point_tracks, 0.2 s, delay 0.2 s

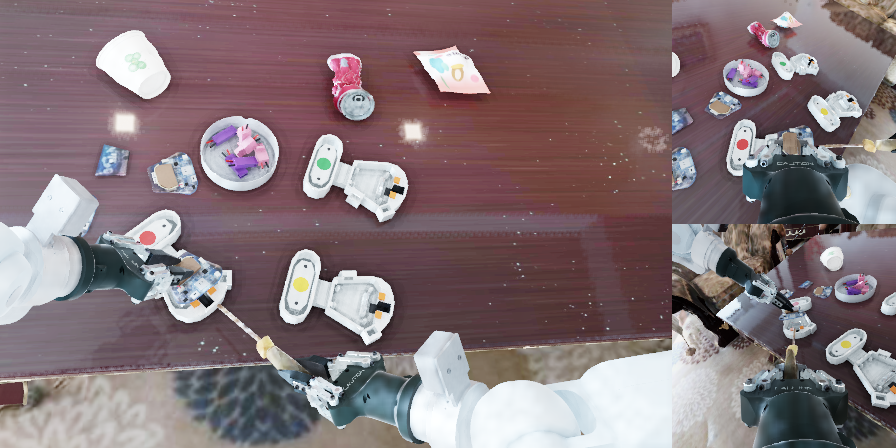R -54 171 773, -76 -7 64, 60 -46 66, 20. L -196 55 827, 43 6 90, 73 56 -39, 25. Camera 866, 19 -42 -89
0: (371.2, 392.8, 0.696)
1: (279.5, 378.9, 0.760)
2: (301.2, 358.6, 0.786)
10: (111.1, 266.9, 0.719)
11: (192.4, 278.0, 0.818)
12: (169.9, 257.1, 0.836)

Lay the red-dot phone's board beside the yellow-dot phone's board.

0: (372.4, 388.5, 0.681)
1: (285.4, 370.5, 0.753)
2: (296.5, 360.3, 0.766)
10: (111.5, 266.5, 0.719)
11: (186.5, 271.7, 0.823)
12: (176.4, 262.4, 0.831)
